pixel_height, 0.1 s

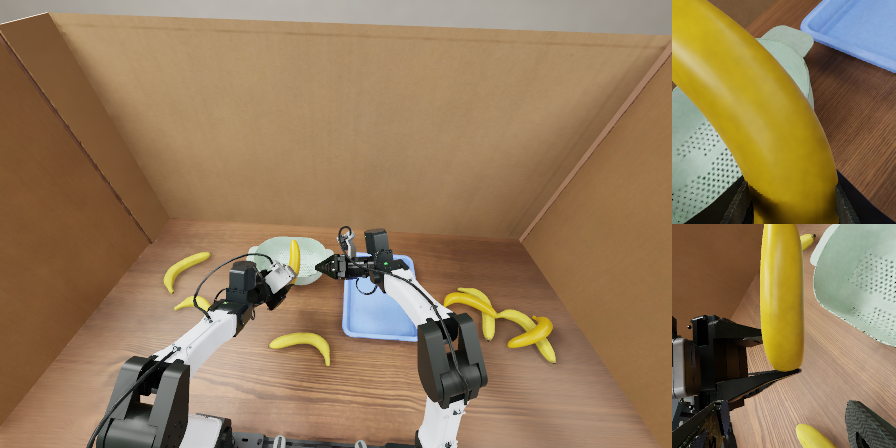R -25 675 462, -91 36 19, 41 78 48, 58. L -136 738 456, 53 52 67, 63 28 -72, 35. Camera 901, 1 72 69, 100 -2 0

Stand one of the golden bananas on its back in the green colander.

R319265237503497503499 L292284173503509499465
